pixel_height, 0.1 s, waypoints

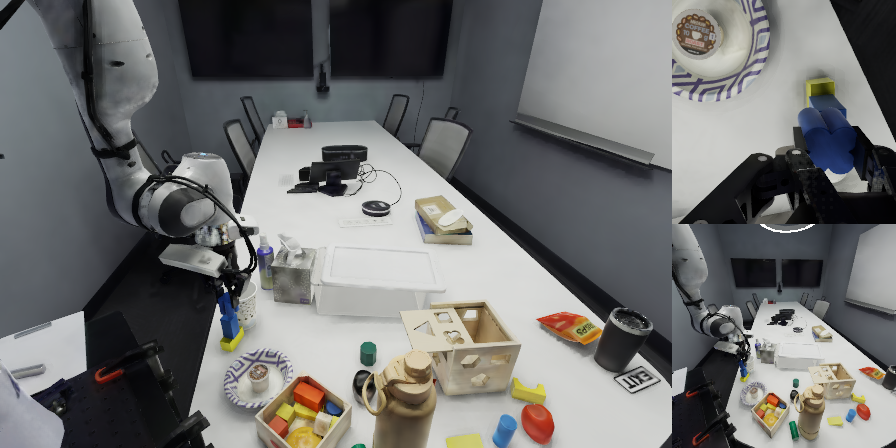R -257 511 598, -1 100 -3, -93 0 36, 36. Camera 664, 0 46 89, 100 0 0

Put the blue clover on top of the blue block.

R227299148503493499464
